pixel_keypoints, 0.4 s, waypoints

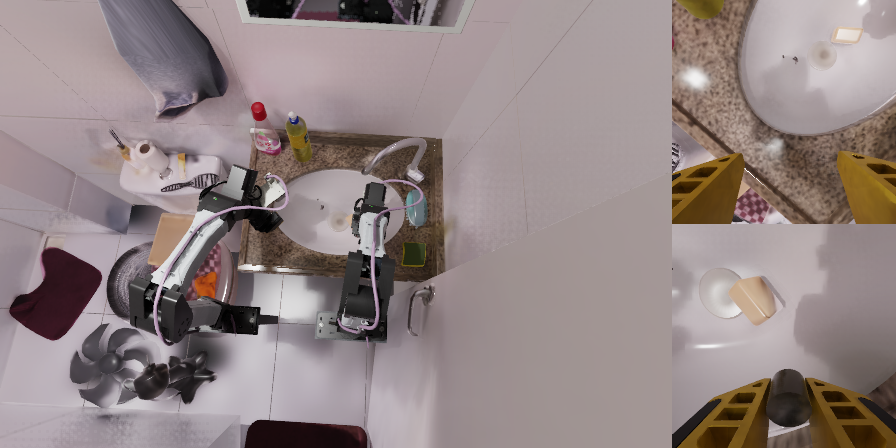R 98 21 1115, 3 16 99, 99 12 -5, 24. L -191 -42 1011, 31 -1 95, 65 73 -20, 69. Camera 1248, 0 -26 -97

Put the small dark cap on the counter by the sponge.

R553503466548513469555513469 L408477489443496490421460491
